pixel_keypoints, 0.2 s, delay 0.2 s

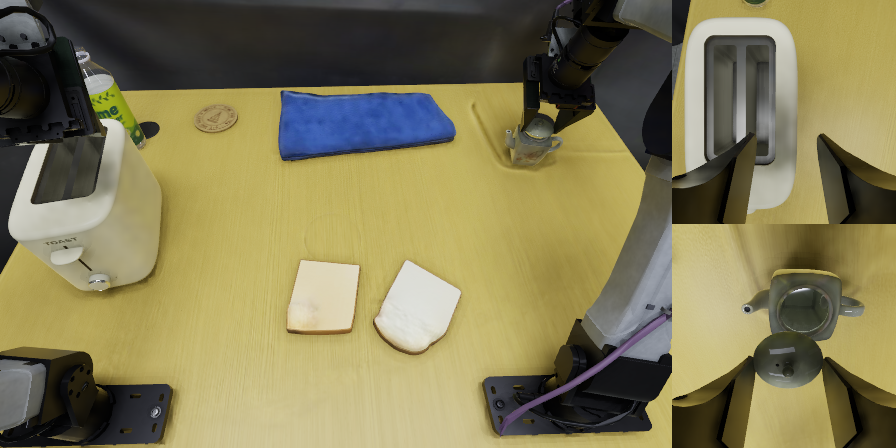R 377 -185 677, 5 27 96, 99 10 -8, 55. L -330 -120 464, -17 -22 96, 98 -17 14, 49. Camera 557, 0 -58 -82

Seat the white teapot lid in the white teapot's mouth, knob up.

R748278492690340493729347492 L177352500272352501210364499
